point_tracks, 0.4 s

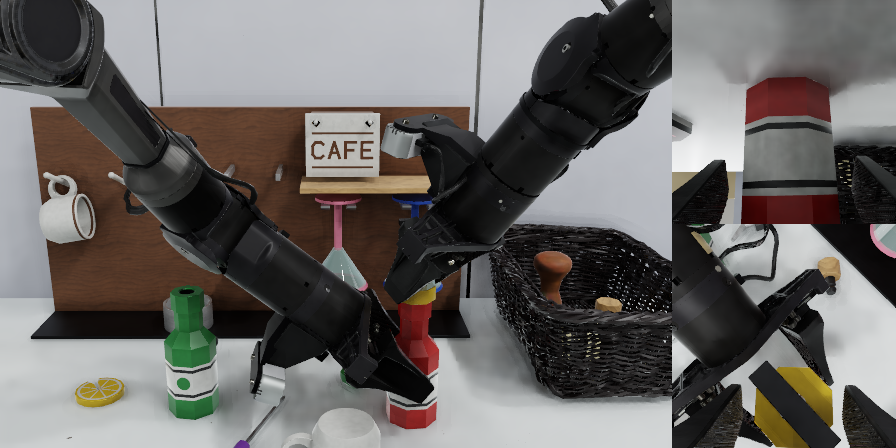R 72 47 607, -47 67 57, 63 -20 75, 56. L 66 134 635, 76 59 25, -9 -29 95, 66. Camera 355, 0 -96 -28
0: (500.4, 181.1, 0.538)
1: (393.3, 288.5, 0.579)
2: (439.5, 266.1, 0.635)
10: (307.0, 295.1, 0.605)
11: (399.1, 347.4, 0.676)
12: (417.1, 393.2, 0.594)

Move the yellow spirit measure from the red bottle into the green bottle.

0: (499.8, 179.6, 0.538)
1: (392.6, 286.7, 0.579)
2: (438.8, 264.4, 0.636)
10: (307.0, 295.2, 0.605)
11: (398.6, 347.2, 0.677)
12: (416.8, 393.3, 0.595)
